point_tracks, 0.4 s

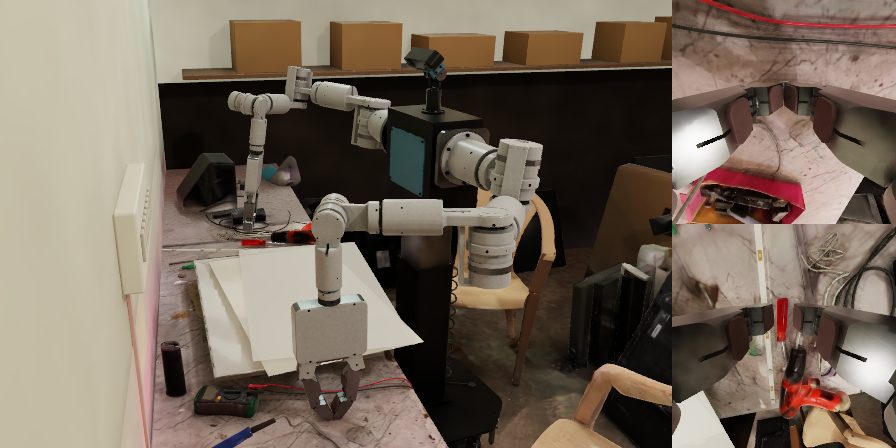R -322 11 2304, -14 93 35, 4 -34 94, 40. L -10 423 1382, 0 94 35, 97 -9 23, 15. Base. Camera 876, 0 -94 -34
0: (251.7, 196.4, 2.262)
1: (247.3, 229.9, 2.276)
2: (250.1, 224.3, 2.332)
10: (330.9, 368.8, 1.340)
11: (339.0, 414.1, 1.386)
12: (323.6, 416.6, 1.378)
base: (0.000, 0.000, 0.000)

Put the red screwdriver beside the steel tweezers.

0: (252.2, 201.5, 2.267)
1: (247.0, 235.0, 2.280)
2: (251.2, 229.0, 2.339)
10: (330.9, 368.8, 1.340)
11: (339.1, 414.1, 1.386)
12: (323.6, 416.6, 1.378)
